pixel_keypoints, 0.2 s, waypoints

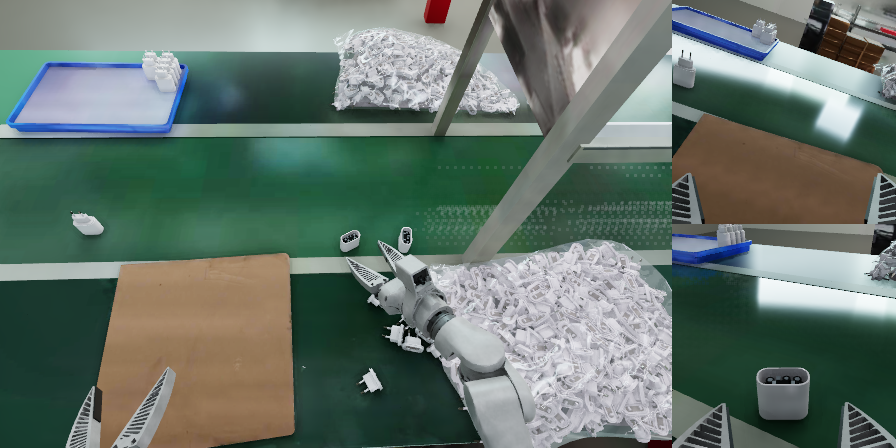R 69 70 853, -47 -43 77, 86 -42 30, 74. L -318 251 588, -6 -59 81, 95 -28 -13, 119. Camera 810, 4 -53 -85

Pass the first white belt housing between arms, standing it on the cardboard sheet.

R559587507510559506546530507 L263862500336726501260755499
